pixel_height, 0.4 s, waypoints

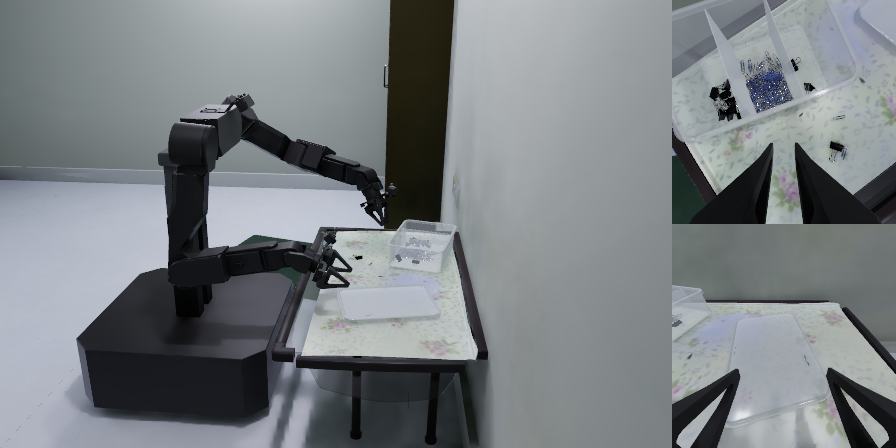R 31 723 1545, 92 37 -10, -10 -1 -99, 99. L 170 715 1985, 37 87 -31, -66 1 -76, 24. Camera 828, 0 34 94, 100 0 0

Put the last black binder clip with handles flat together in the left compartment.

R347277102 L355246039487536491501
